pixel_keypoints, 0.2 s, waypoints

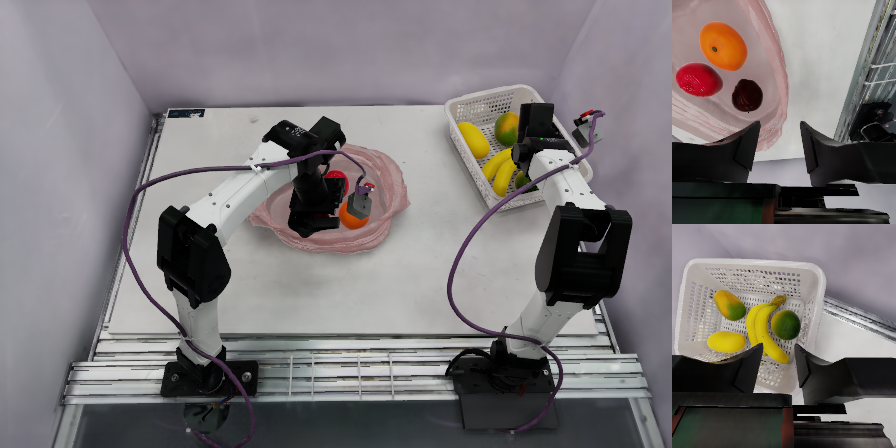R 463 -136 993, 63 -10 77, 43 87 -25, 51. L -55 -8 924, 23 53 82, -15 85 -51, 63. Camera 958, -3 -51 -86

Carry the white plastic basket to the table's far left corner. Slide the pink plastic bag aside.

R685431491704416479714454481 L457444500471517502478473498
